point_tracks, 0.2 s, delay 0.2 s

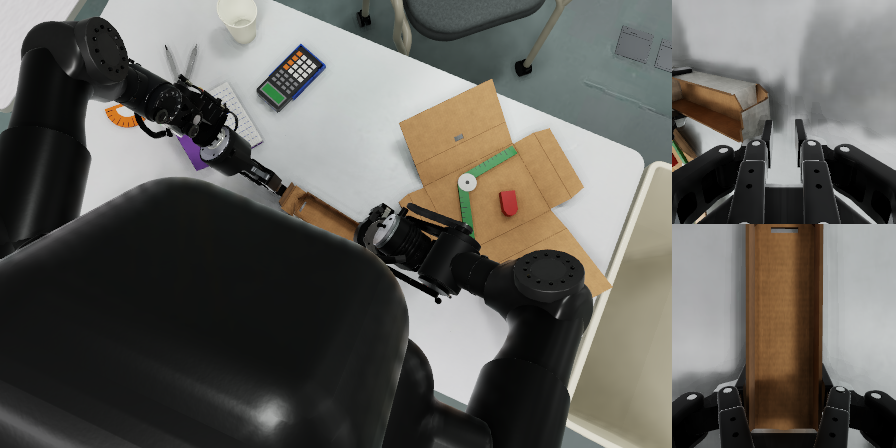R 38 29 1044, -24 1 97, 53 -84 14, 55. L -116 -70 1043, 55 41 73, -65 -35 68, 21. Camera 1047, 0 -16 -99
0: (374.5, 239.6, 0.927)
1: (345.5, 254.9, 1.039)
2: (365.5, 222.8, 1.049)
10: (234.5, 157.6, 0.955)
11: (270.6, 185.0, 1.057)
12: (282.8, 191.3, 1.029)

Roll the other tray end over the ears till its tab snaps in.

0: (374.5, 239.6, 0.927)
1: (346.6, 253.1, 1.039)
2: (364.4, 224.6, 1.049)
10: (235.4, 158.1, 0.955)
11: (270.8, 185.3, 1.058)
12: (284.7, 192.4, 1.026)
